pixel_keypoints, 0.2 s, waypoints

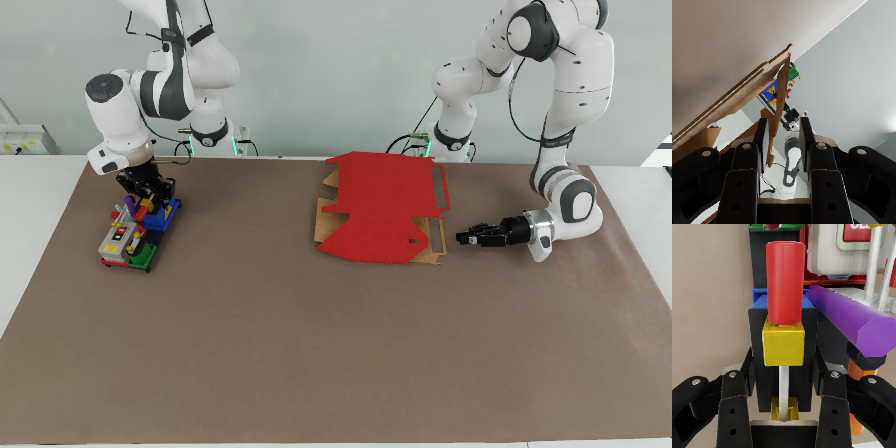R -468 -56 1033, -7 61 79, -99 -16 4, 47. L 332 38 1039, -99 15 0, 3 25 -97, 26. Camera 891, 4 -60 -80

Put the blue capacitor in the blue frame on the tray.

R309421500329471502319468501 L671511500630526496623517504
